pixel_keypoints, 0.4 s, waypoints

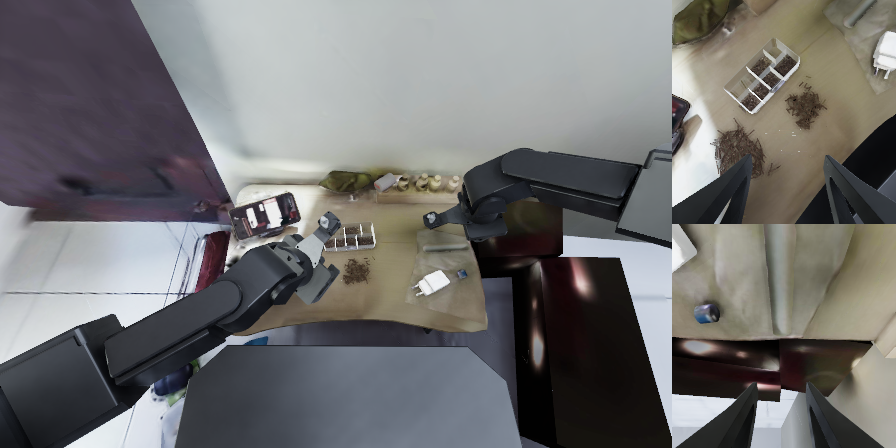R 304 14 642, 32 43 84, -5 -88 47, 37. L -26 75 557, 40 4 92, 72 60 -34, 55. Base. Camera 652, 0 -49 -87

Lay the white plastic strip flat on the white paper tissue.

R647467494645529493637490498 L452570500502582498472540502 B500500500
